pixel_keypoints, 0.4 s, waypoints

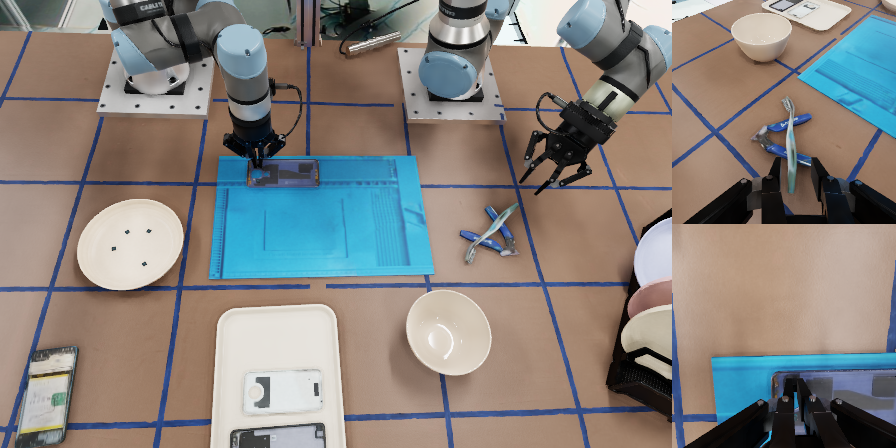R -173 -138 963, -6 47 88, 100 0 7, 7. L 395 -78 877, -52 74 43, -69 -66 29, 32. Camera 814, 7 -48 -88

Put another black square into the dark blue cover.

R417356502415409501431409502 L738370500682429501705457499
